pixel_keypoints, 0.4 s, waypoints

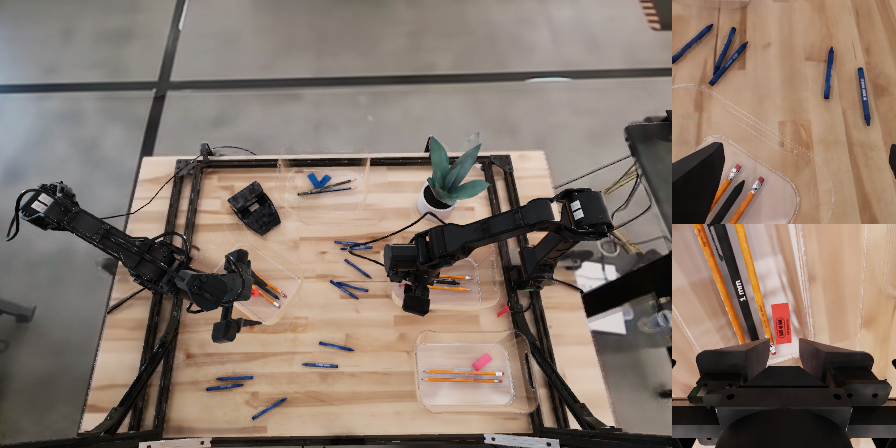R 195 160 1014, -9 52 85, -25 82 -52, 29. L -164 169 868, 70 35 63, -5 89 -44, 79. Camera 1033, -2 -42 -91

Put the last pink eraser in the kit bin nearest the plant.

R610549417591558432589592430 L374597500421654498427583501
